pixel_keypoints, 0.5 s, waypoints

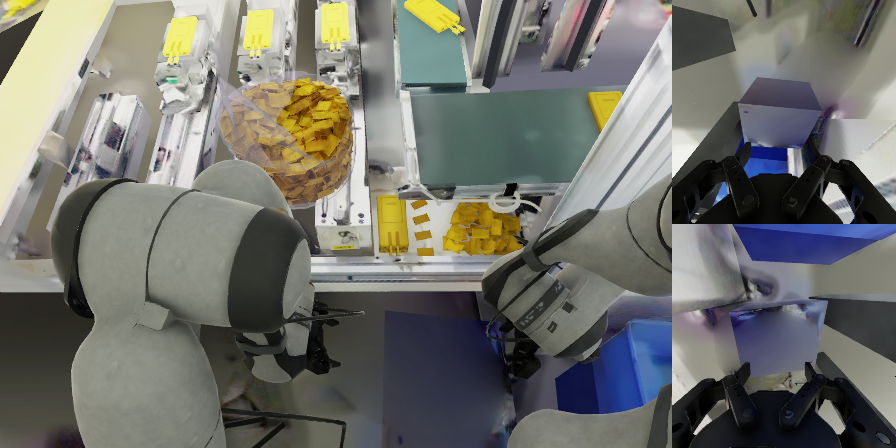R 364 272 968, -16 59 79, -14 78 -62, 88. L 1 268 1006, 57 43 70, -3 -84 54, 88. Camera 1558, -9 -52 -85

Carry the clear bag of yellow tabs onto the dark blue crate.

R671583387643593403645668396 L420596398464585406466659399
